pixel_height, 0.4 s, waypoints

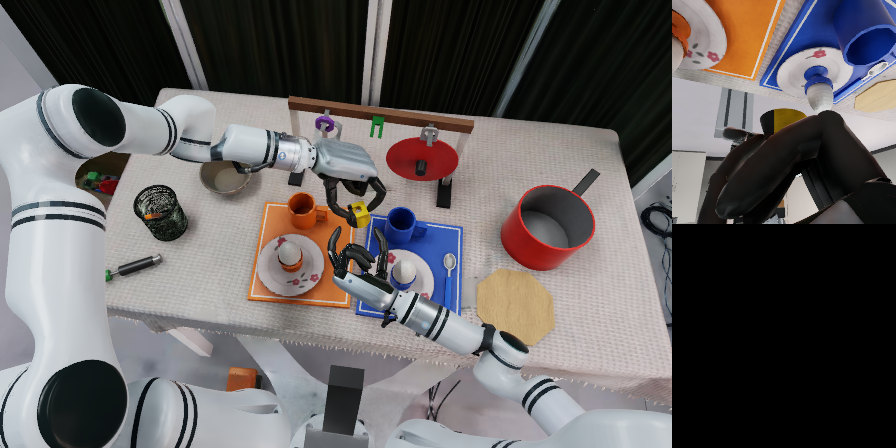R 43 674 343, 4 20 98, -100 5 3, 56, tips -26 92 124, -40 138 137, -37 79 86, -44 88 62, -63 86 55. L 42 662 377, 24 75 -61, 95 -5 30, 32, tips 5 93 116, 25 120 142, 24 83 82, 40 84 70, 57 81 61. Camera 834, 0 88 47, 100 0 0

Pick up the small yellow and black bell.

R359219156498501499507t500500500i500500500r500500500l500500500 L358212173500500500468t500500500m500500500
